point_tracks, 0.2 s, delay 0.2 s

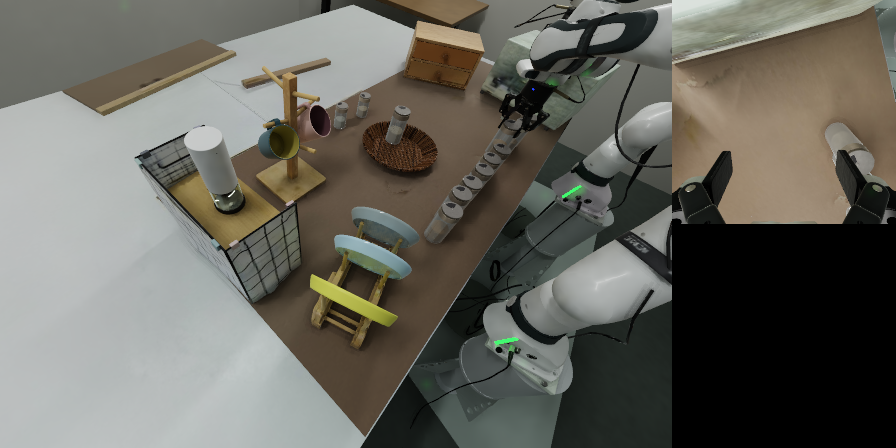R 773 -595 992, -11 58 81, 42 77 -49, 87. L 576 -312 890, -11 59 80, -53 -72 45, 57. Camera 619, 11 -58 -81
0: (570.5, 25.9, 0.895)
1: (532.7, 57.2, 1.019)
2: (555.8, 70.9, 0.966)
10: (534.2, 95.3, 0.793)
11: (499.5, 124.0, 0.907)
12: (518.5, 136.9, 0.873)

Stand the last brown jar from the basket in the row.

0: (570.5, 25.9, 0.895)
1: (532.7, 57.3, 1.018)
2: (555.8, 70.9, 0.966)
10: (533.2, 110.3, 0.802)
11: (503.5, 139.8, 0.908)
12: (512.7, 146.1, 0.892)
